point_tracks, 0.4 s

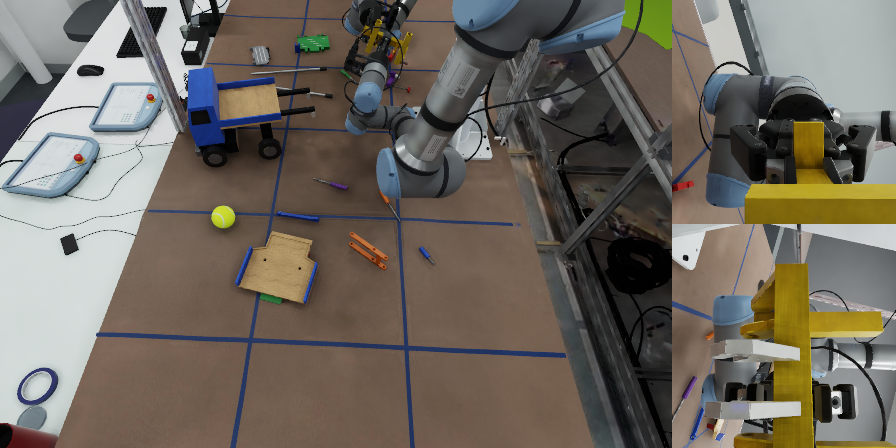R 123 -615 1304, 3 86 -51, 27 -50 -82, 21. L 160 -609 1314, 23 -80 55, 26 -50 -83, 42. Camera 998, 0 -57 -82
0: (370.5, 17.4, 1.365)
1: (371.0, 44.2, 1.321)
2: (375.3, 33.1, 1.287)
10: (377.7, 62.7, 1.248)
11: (387.1, 33.9, 1.289)
12: (380.4, 50.2, 1.340)

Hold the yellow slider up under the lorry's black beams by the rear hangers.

0: (370.5, 17.4, 1.365)
1: (372.1, 41.4, 1.312)
2: (374.2, 36.0, 1.295)
10: (377.9, 61.3, 1.252)
11: (387.3, 32.6, 1.293)
12: (380.6, 48.9, 1.344)
